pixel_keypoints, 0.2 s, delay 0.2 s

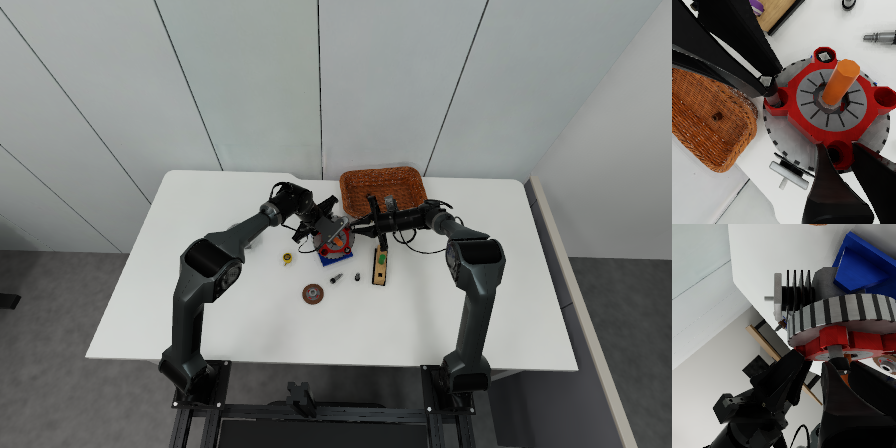R 58 8 1014, -89 13 43, 27 92 28, 16. L -38 10 1013, 26 31 92, -68 73 -5, 24. Camera 1014, 2 -52 -85

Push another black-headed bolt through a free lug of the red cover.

R554500490516500509518510504 L474485500485509501489501499
